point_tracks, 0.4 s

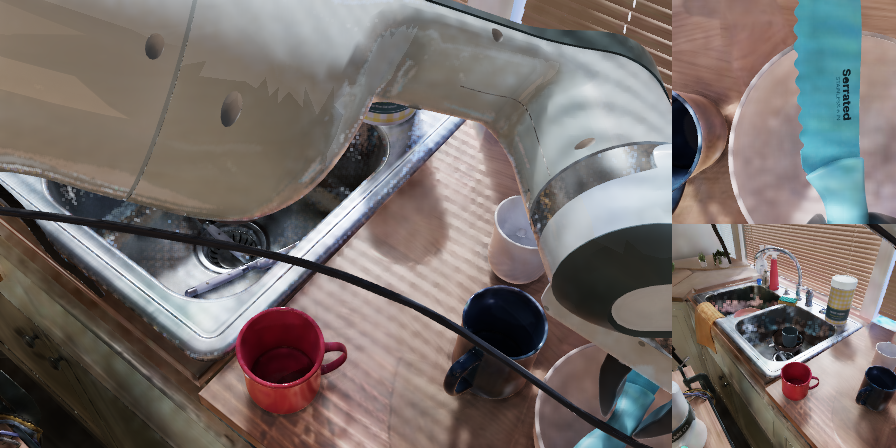R 245 162 595, -1 63 78, 75 52 -41, 25. Camera 716, 0 -63 -78
0: (682.2, 345.7, 0.502)
1: (602.0, 399.5, 0.604)
2: (651.3, 433.2, 0.586)

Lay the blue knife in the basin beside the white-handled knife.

0: (685.9, 345.9, 0.503)
1: (619.4, 409.0, 0.600)
2: (641.2, 423.8, 0.592)
